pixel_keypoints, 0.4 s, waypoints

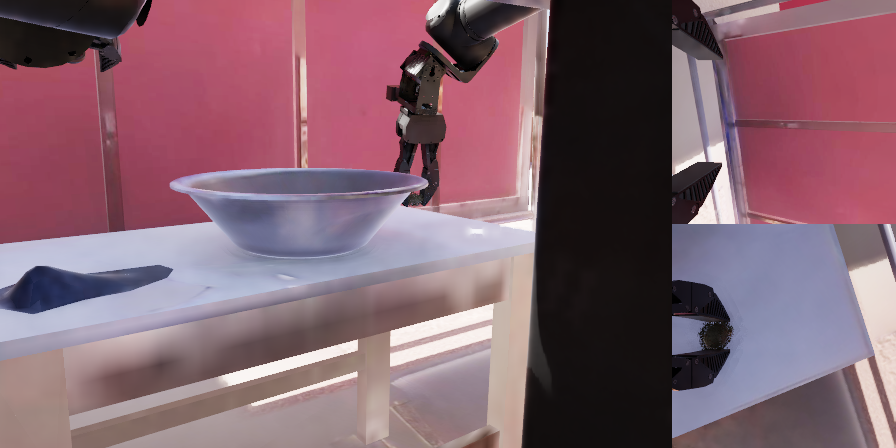R 155 -50 1117, -4 93 38, 97 -5 24, 32. L -406 -233 825, -36 11 93, 93 -7 36, 108. Camera 201, 0 -98 -18

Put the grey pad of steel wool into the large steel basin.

R570294459556387464570388460
